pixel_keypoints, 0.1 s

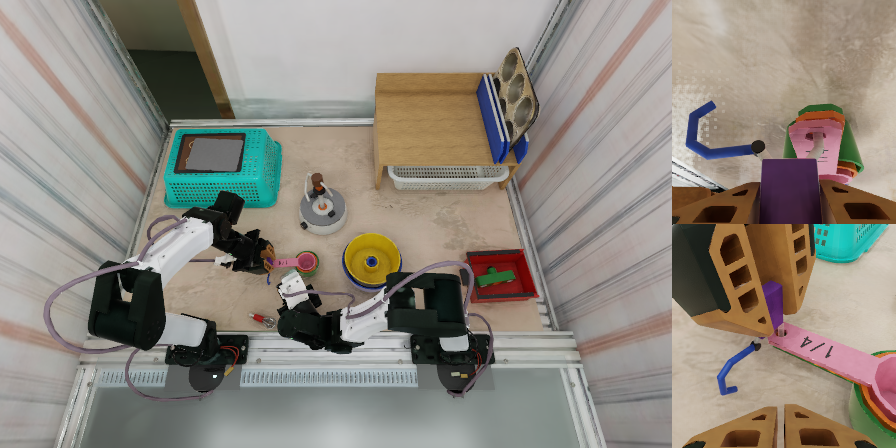R -126 154 932, -49 -53 69, 85 -48 24, 0. L -171 101 954, 58 45 68, 9 -87 49, 21. Camera 960, -1 -48 -88

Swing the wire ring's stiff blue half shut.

R471640500447593500454587500 L401531505436553499434564510
